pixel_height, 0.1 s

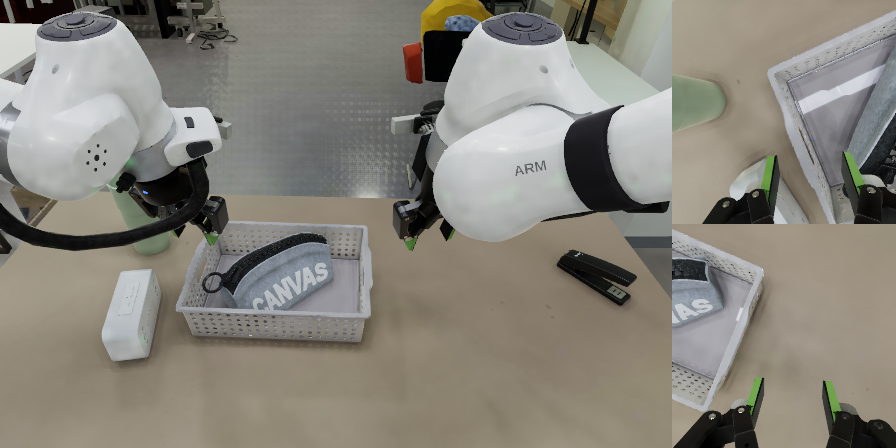R 147 433 514, -5 96 29, 94 -5 34, 55. L -209 448 533, 8 96 28, 95 2 -31, 55. Camera 581, 1 62 78, 100 -2 0

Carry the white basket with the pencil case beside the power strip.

R409236148488515500487 L196228139488489502487
